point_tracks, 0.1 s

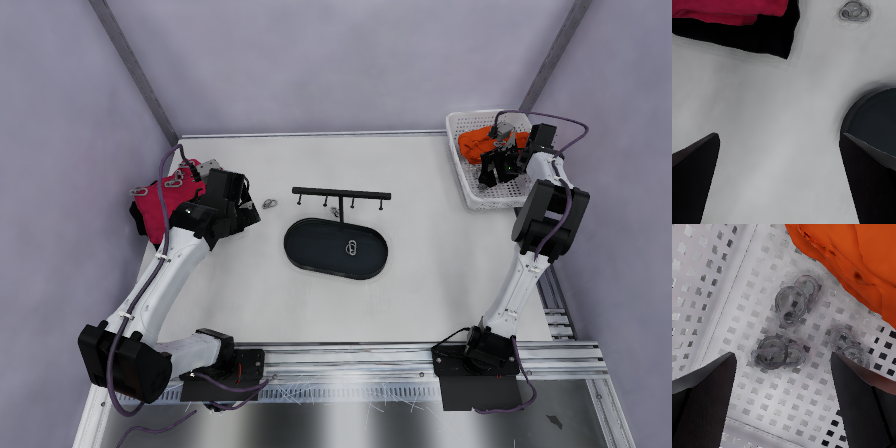R 468 -151 1121, -28 -16 95, 88 -43 19, 65. L -252 -5 885, -25 -17 95, 90 -40 17, 84. Camera 955, -2 -52 -86
0: (520.2, 175.7, 1.008)
1: (479.1, 179.9, 1.113)
2: (501.7, 168.5, 1.129)
10: (229.5, 231.1, 0.771)
11: (250.9, 213.1, 0.894)
12: (209.6, 230.5, 0.876)

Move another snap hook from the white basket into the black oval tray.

0: (520.2, 175.7, 1.008)
1: (479.0, 179.9, 1.113)
2: (501.8, 168.4, 1.129)
10: (229.4, 231.0, 0.771)
11: (250.8, 213.0, 0.894)
12: (209.6, 230.5, 0.876)
